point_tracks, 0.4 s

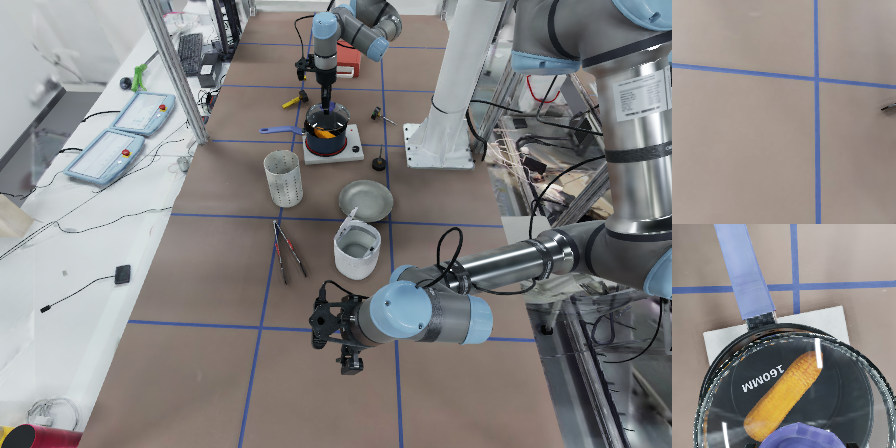R -34 -445 1317, 0 57 82, 6 -82 57, 62. L 10 248 751, -27 43 86, 2 -89 45, 87. Camera 1017, 0 -57 -82
0: (326.1, 78.3, 1.218)
1: (326.2, 114.0, 1.294)
2: (327.8, 100.4, 1.340)
10: (359.0, 329.0, 0.648)
11: (340.9, 313.4, 0.775)
12: (340.4, 364.8, 0.727)

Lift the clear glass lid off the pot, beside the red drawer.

0: (348.0, 56.3, 1.276)
1: (347.0, 88.8, 1.362)
2: (347.4, 82.4, 1.387)
